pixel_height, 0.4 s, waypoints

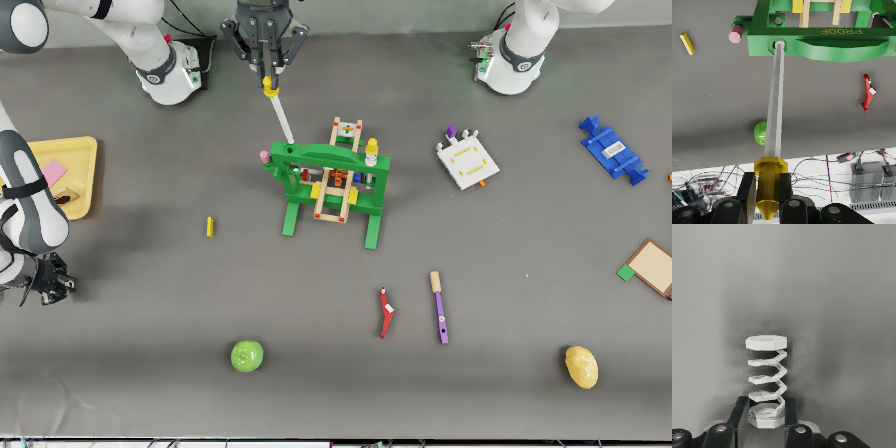R -755 1045 192, -1 100 -1, -20 1 98, 24. L -131 537 429, -8 86 -50, 99 1 -14, 16. Camera 1061, -4 95 32, 100 4 0

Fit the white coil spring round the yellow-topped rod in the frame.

R068283024500500500476 L269076531500500501484
